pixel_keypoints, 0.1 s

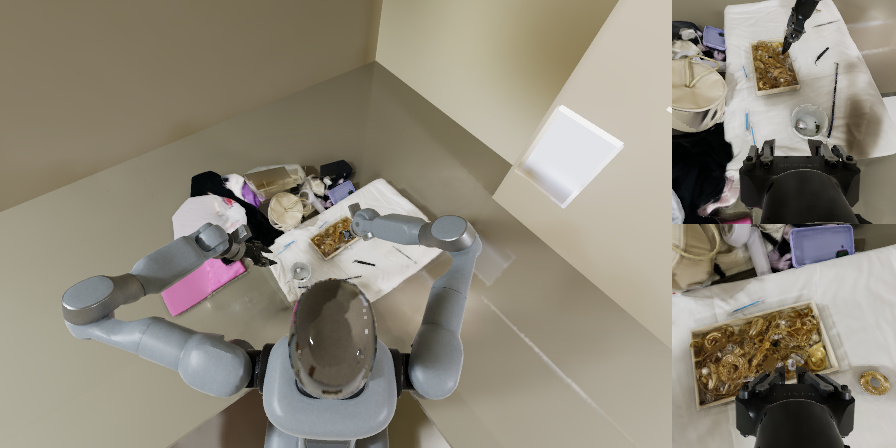R 57 56 1488, -16 21 96, 93 -30 22, 16. L -234 125 1302, 49 25 83, 45 75 -48, 49. Camera 1297, 2 -55 -83

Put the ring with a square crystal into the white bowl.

R518505476511515478515513477 L416541500442563498435537502
